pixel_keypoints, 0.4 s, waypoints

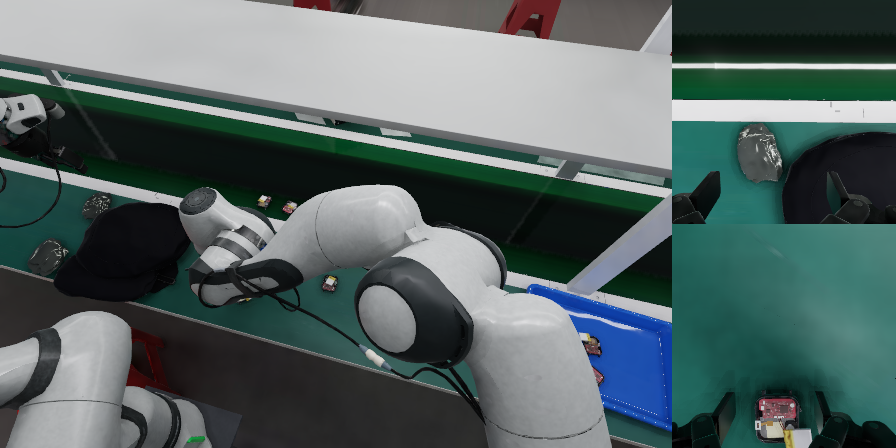R -249 164 935, 0 58 81, 93 -30 22, 69. L -680 -144 935, 8 33 94, 97 21 -15, 89. Camera 869, 0 -58 -81

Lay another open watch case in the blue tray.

R394561497396600502414591492 L197379500256424500218411501
